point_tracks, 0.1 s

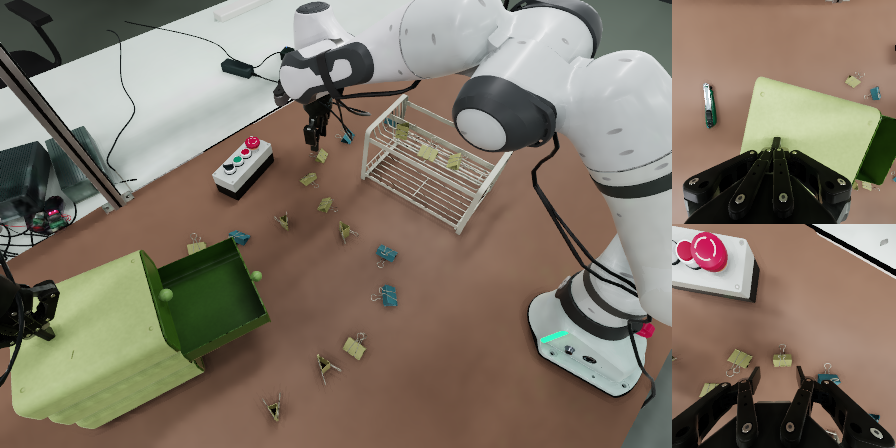R -47 -232 1016, -1 57 82, 32 -78 54, 61. L -438 164 548, 0 56 83, 72 -57 38, 0. Camera 780, 0 -56 -83
0: (317.6, 104.8, 0.917)
1: (313.9, 150.6, 0.993)
2: (323.9, 131.6, 1.038)
10: (-19.8, 302.3, 0.449)
11: (52.1, 328.0, 0.552)
12: (38.1, 337.4, 0.544)

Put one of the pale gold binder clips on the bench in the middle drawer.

0: (317.4, 105.8, 0.926)
1: (314.1, 151.2, 1.003)
2: (324.2, 132.1, 1.047)
10: (-14.3, 304.7, 0.456)
11: (55.6, 330.0, 0.559)
12: (42.2, 339.0, 0.552)
